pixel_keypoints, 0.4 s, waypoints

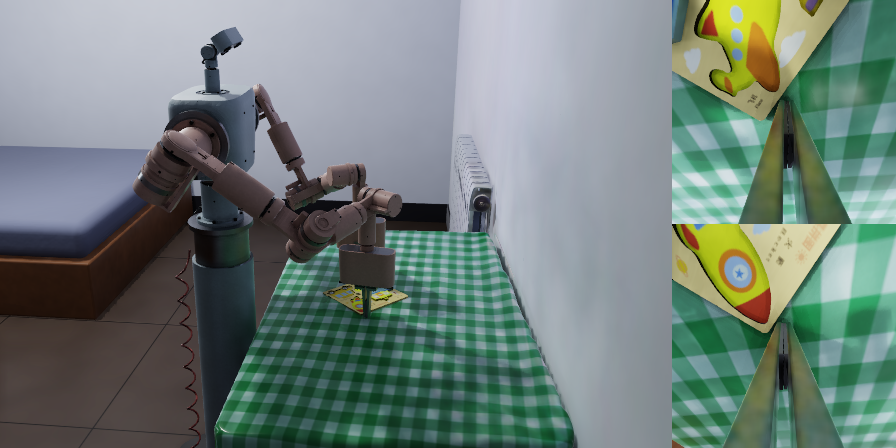R 84 239 1836, 2 94 34, 95 9 -30, 0. L 76 155 2074, 2 94 35, -95 -9 29, 0. Camera 869, 0 -94 -34

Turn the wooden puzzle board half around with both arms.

R529570500525630500532631500 L525521500523574500529575500
